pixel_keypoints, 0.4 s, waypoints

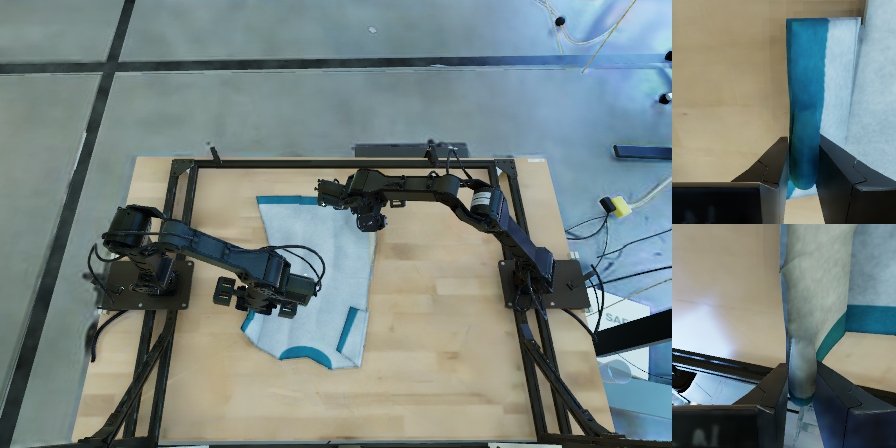R 100 -86 1127, 23 -20 95, -97 3 24, 12. L -200 206 996, -28 51 81, 95 24 19, 12. Camera 1049, 1 -41 -91

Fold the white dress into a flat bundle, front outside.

R522465488532450489525451487 L439596489431627486422624486
